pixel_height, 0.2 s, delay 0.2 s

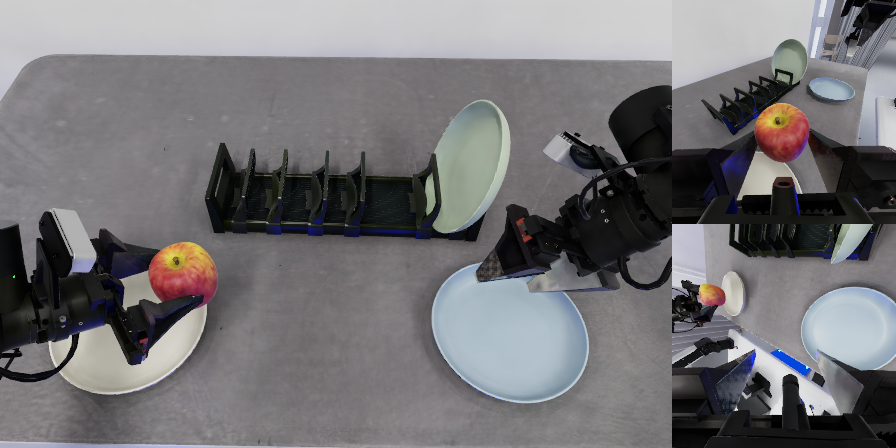R 179 440 272, -59 80 1, 79 58 19, 84. L -173 482 297, 74 42 52, 58 -1 -82, 64. Camera 622, 0 79 61, 100 0 0

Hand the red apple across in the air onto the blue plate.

R462253201504485496501 L231272156500496501459
